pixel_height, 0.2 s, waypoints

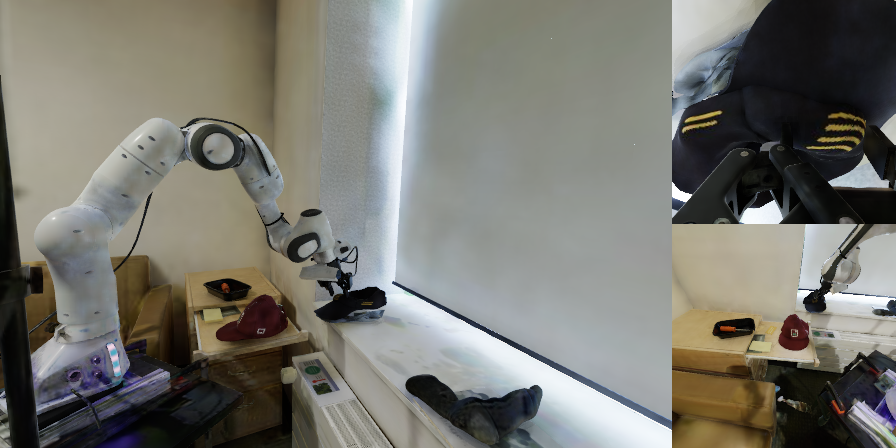R 18 399 1164, 27 90 35, -88 8 47, 57. Camera 555, 0 12 99, 100 -2 0

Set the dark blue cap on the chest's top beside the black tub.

R343297142503503498499
